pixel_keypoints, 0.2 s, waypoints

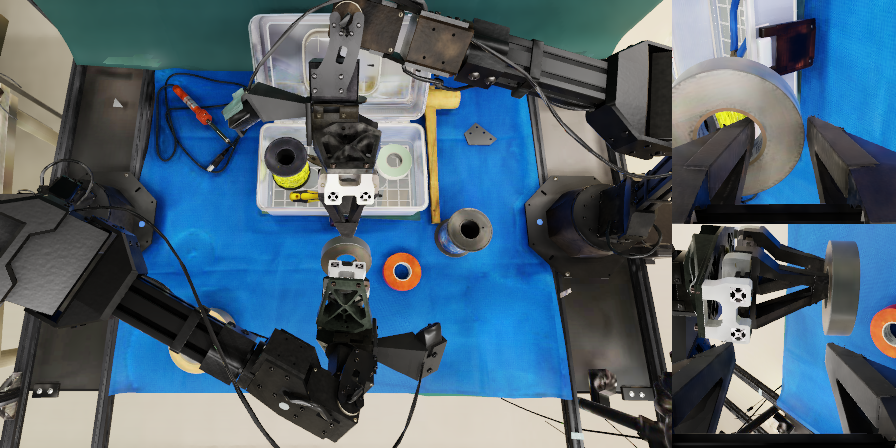R 12 -8 411, 0 84 54, -2 -54 84, 48. L 15 77 513, 7 -54 84, -2 84 54, 24. Camera 680, 0 -21 -98

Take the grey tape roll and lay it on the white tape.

R510365608510519603508474596 L506673501510582488511568513
